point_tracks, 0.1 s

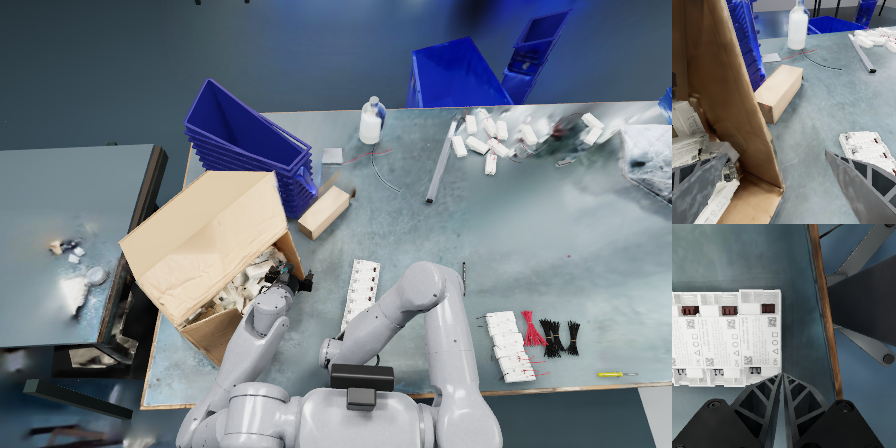R 15 460 1241, 0 53 85, -20 83 -52, 0. L -121 139 1267, 18 -39 90, 98 19 -11, 78. Camera 1358, -1 -53 -85
0: (341.2, 366.6, 1.139)
1: (341.6, 372.4, 1.246)
2: (340.3, 379.1, 1.236)
10: (285.6, 289.6, 1.159)
11: (312.3, 272.1, 1.262)
12: (281.6, 265.8, 1.273)

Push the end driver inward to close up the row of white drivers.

0: (340.8, 361.3, 1.139)
1: (342.9, 361.4, 1.256)
2: (339.2, 381.6, 1.225)
